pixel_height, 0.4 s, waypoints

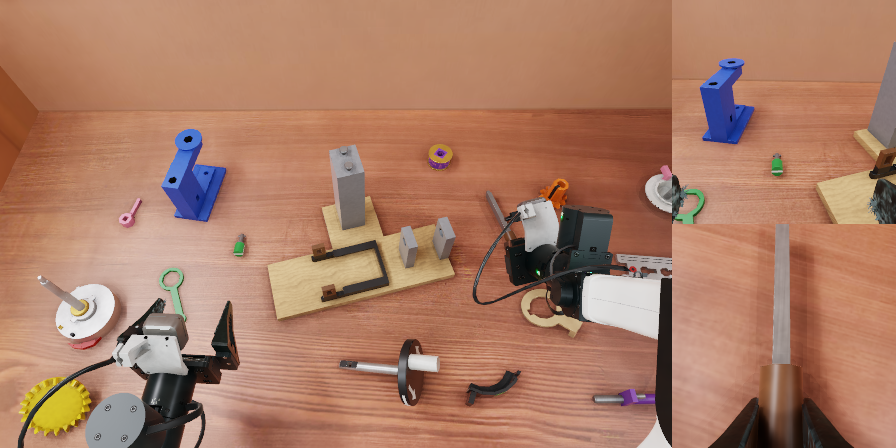R 270 731 359, -15 73 67, 97 -1 23, 19. L -230 579 201, 6 14 99, 100 0 -6, 92. Camera 754, -5 87 49, 100 6 0

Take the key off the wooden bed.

R512247014500500499481
